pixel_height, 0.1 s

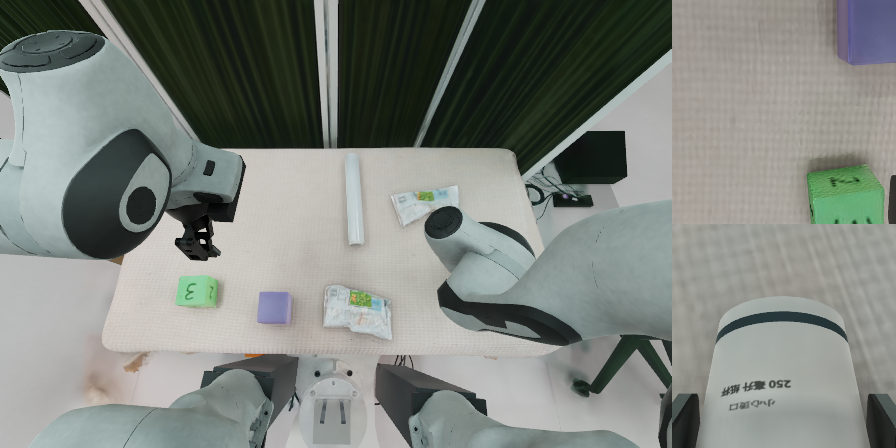R 371 721 139, 55 82 -16, -28 0 -96, 65. L -207 467 184, 0 100 -4, -6 -4 -100, 85. Camera 766, 0 92 38, 100 -1 0

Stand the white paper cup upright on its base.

R479280055503500510501
